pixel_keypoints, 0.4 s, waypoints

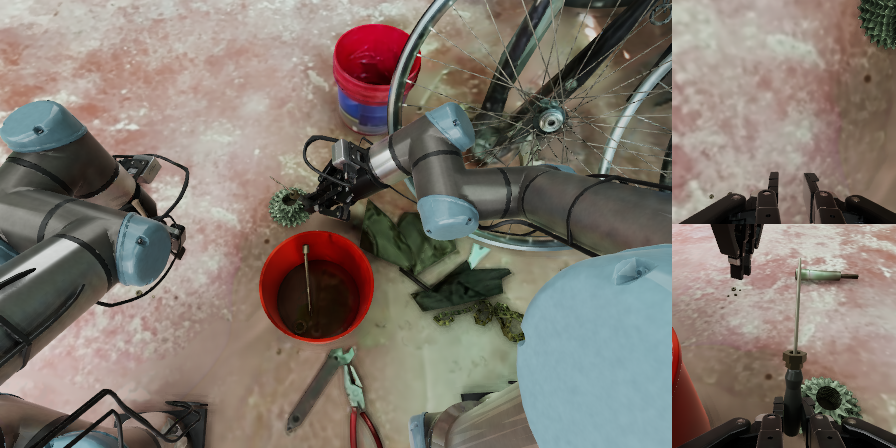R -47 -40 741, -72 33 61, -5 -90 43, 17. L -305 50 702, 15 54 83, 95 14 -26, 24. Camera 765, 2 -42 -91

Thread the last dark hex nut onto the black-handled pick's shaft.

R522432500477476505476463495 L268555550306605548285590541
